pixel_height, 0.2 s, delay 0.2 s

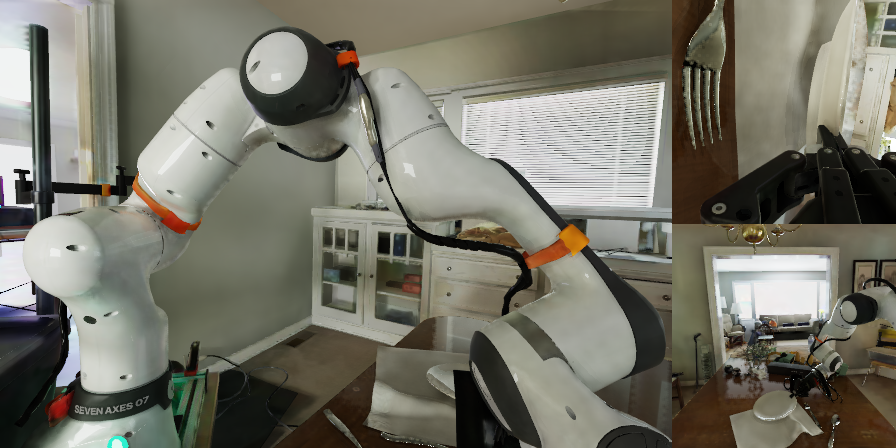R 284 356 527, 15 45 88, 8 -89 44, 3. Camera 410, 0 8 100, 100 -2 0

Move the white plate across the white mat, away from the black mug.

R500397076507500499497
